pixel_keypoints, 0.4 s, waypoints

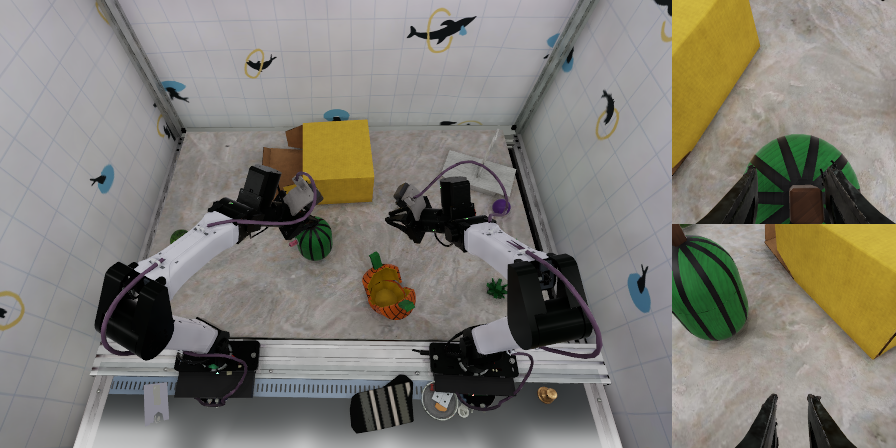R 142 -16 942, -76 -7 65, 47 -74 47, 17. L -63 -18 912, 64 3 77, 50 75 -44, 35. Camera 946, -3 -50 -87

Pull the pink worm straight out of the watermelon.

R578504455533494465545475466 L434490495477514493466486500
